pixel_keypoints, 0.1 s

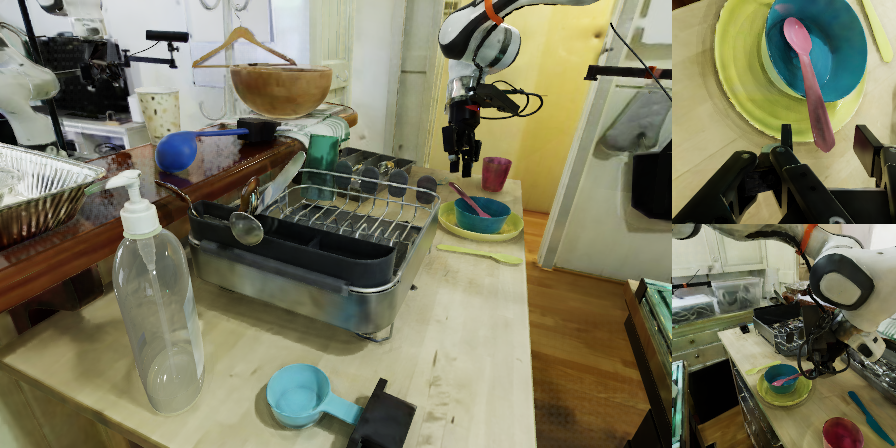R 297 -125 884, -9 99 -11, -75 -14 -65, 47. Camera 378, 2 -89 -45

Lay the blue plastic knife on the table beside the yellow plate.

R624331518629406520612400534
